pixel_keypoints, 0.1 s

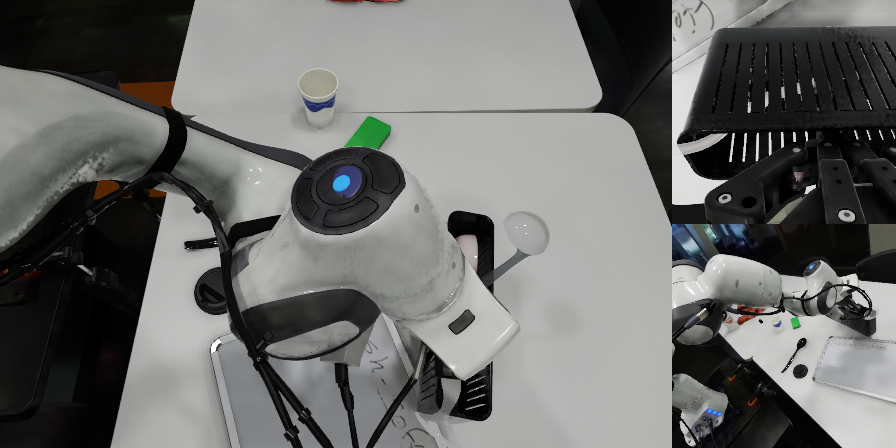R 160 137 524, 45 47 76, 18 -88 44, 3. Camera 682, -1 -46 -89

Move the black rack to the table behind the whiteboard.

R648714468672744480669720477
